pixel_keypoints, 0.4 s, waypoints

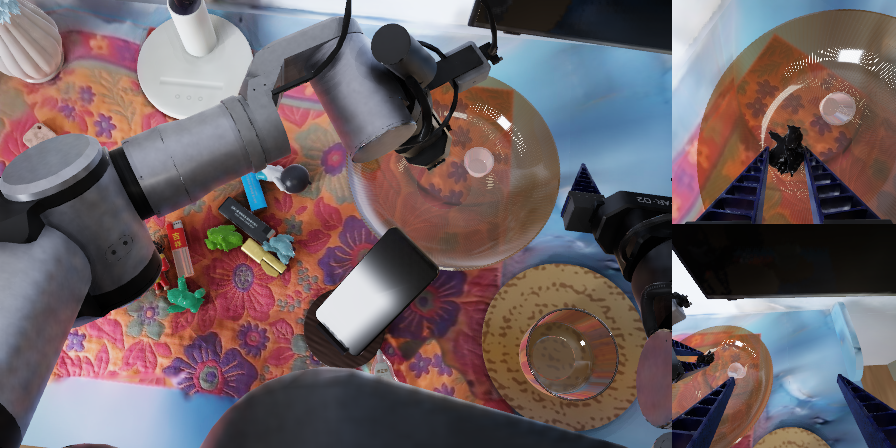R 303 -47 686, 9 -62 78, 99 12 -1, 103. L 119 -118 874, 41 0 91, 50 84 -22, 35. Camera 878, 0 -26 -97

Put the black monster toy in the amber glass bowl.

L570348523614403518583331523
